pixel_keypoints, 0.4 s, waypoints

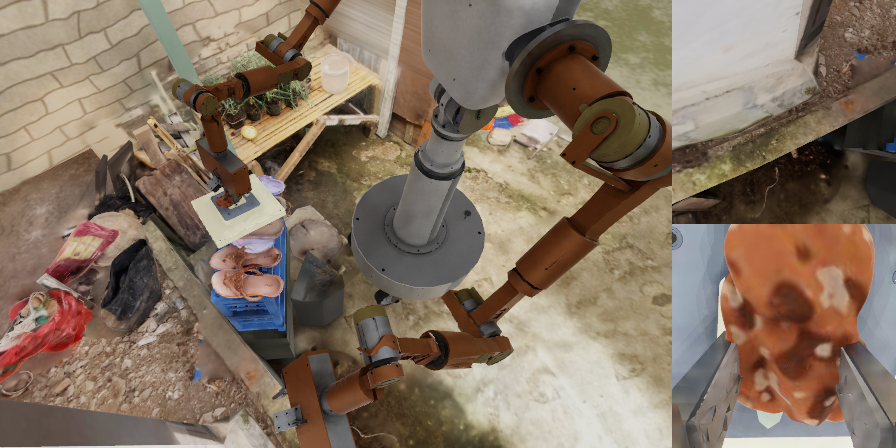R -281 -77 1003, -4 61 79, -69 -59 42, 28. L -89 350 653, -54 56 63, -30 -83 48, 83. Base. Camera 1300, 0 -50 -86

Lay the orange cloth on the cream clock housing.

R388408499406471490388444507 L485772500443749502458847498 B500500500
